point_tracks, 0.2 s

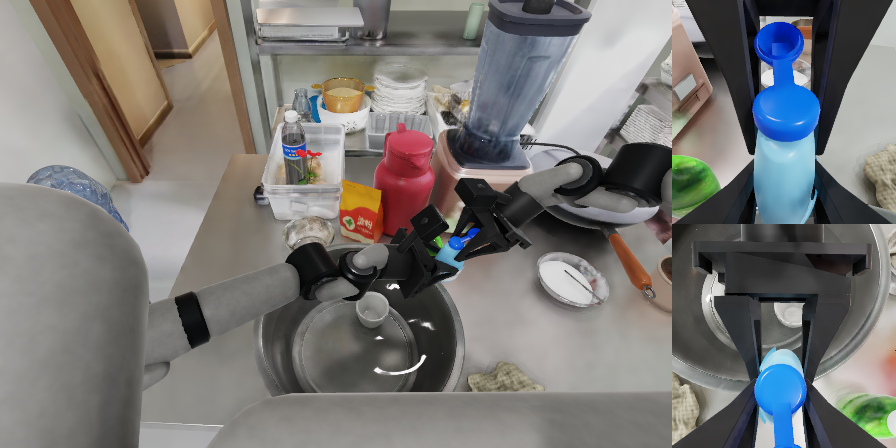R 200 42 546, -63 63 45, -23 -70 67, 26. L 191 69 571, 92 8 38, 22 69 -69, 31. Base. Camera 645, 0 -69 -72
0: (521.8, 201.2, 0.492)
1: (464.4, 260.5, 0.531)
2: (451.3, 239.6, 0.561)
10: (386.5, 261.7, 0.526)
11: (453.8, 275.9, 0.554)
12: (440.3, 252.8, 0.589)
base: (0.000, 0.000, 0.000)

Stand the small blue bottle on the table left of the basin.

0: (521.2, 201.3, 0.491)
1: (468.7, 268.5, 0.519)
2: (446.5, 233.3, 0.571)
10: (383.8, 263.2, 0.531)
11: (445.3, 270.7, 0.571)
12: (440.2, 261.8, 0.585)
